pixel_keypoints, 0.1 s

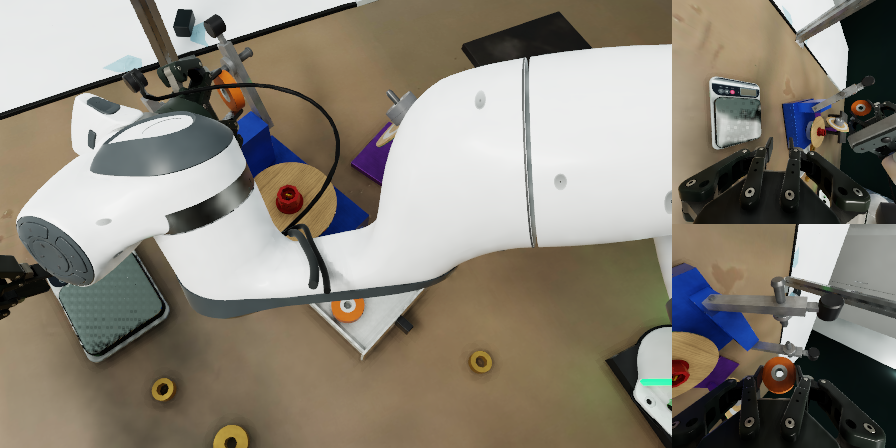R -152 -177 636, 17 -58 80, -37 -79 -49, 55. L -379 70 597, 53 -20 82, 55 -65 -51, 30. Camera 788, 0 -43 -90

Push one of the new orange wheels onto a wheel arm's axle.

R345348499390315485375279518 L114630501211566502203596498
